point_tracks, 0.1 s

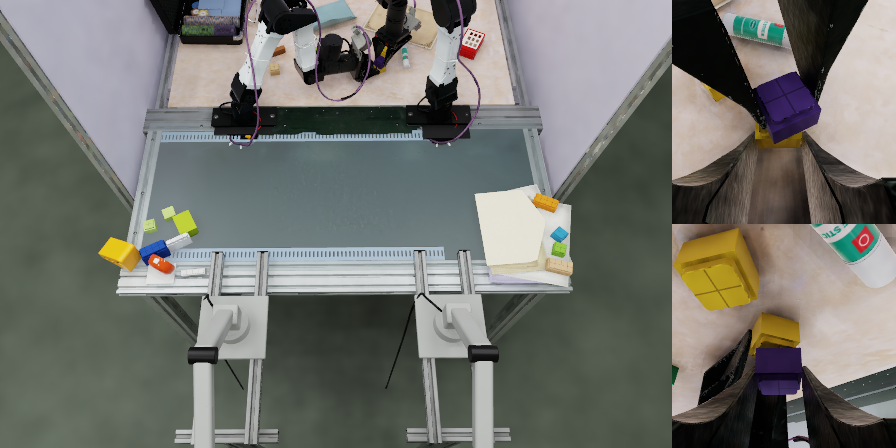R 151 -536 1698, -4 53 85, 72 60 -34, 32. L 128 -515 1722, 92 -22 32, 35 83 -42, 32. Camera 1318, -1 -45 -89
0: (387.3, 27.3, 1.597)
1: (376.6, 54.7, 1.707)
2: (388.7, 62.7, 1.690)
10: (341.3, 72.0, 1.683)
11: (377.9, 72.8, 1.711)
12: (371.8, 61.6, 1.733)

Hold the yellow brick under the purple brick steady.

0: (387.3, 27.8, 1.600)
1: (377.9, 55.7, 1.709)
2: (387.0, 62.0, 1.695)
10: (341.4, 72.0, 1.683)
11: (377.2, 71.5, 1.713)
12: (372.5, 62.9, 1.730)
